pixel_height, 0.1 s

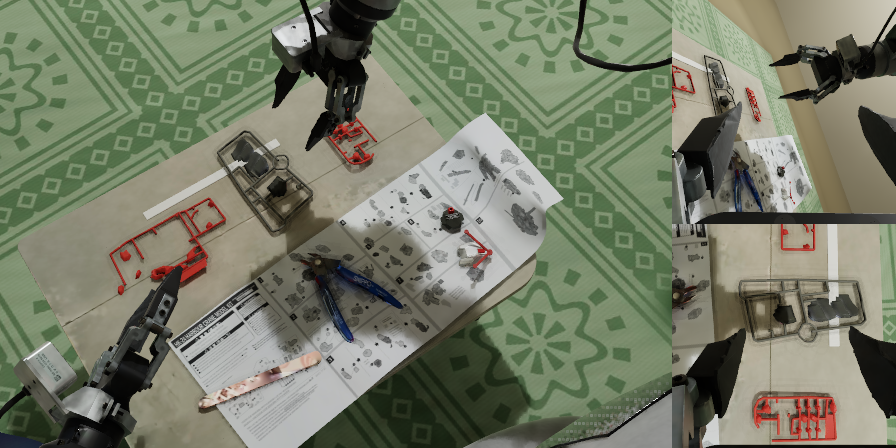R -48 844 558, -42 87 -28, -56 -1 83, 65. L -162 770 327, 30 12 95, 48 -88 -4, 74. Camera 950, 0 89 45, 100 0 0

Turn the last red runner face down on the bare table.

R319107114500501500505 L164287180500500500499
